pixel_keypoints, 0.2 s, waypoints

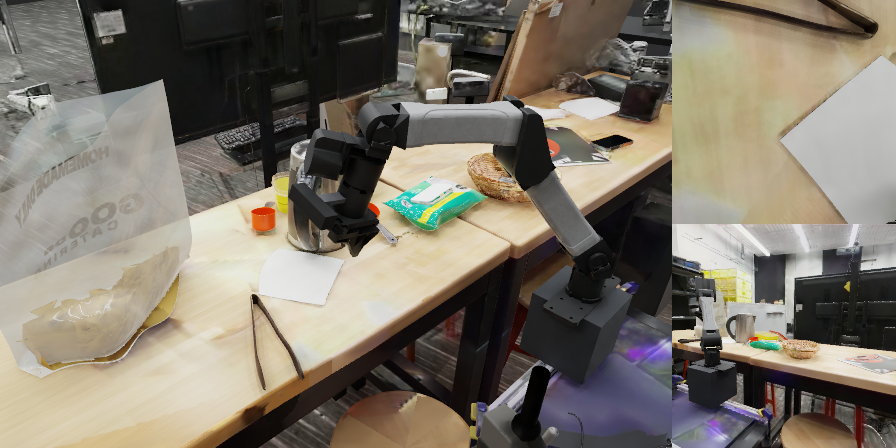R 27 40 977, -30 80 52, -59 -59 55, 30. Camera 679, 0 -85 -52

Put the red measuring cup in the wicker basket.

R558408525536503513532479530
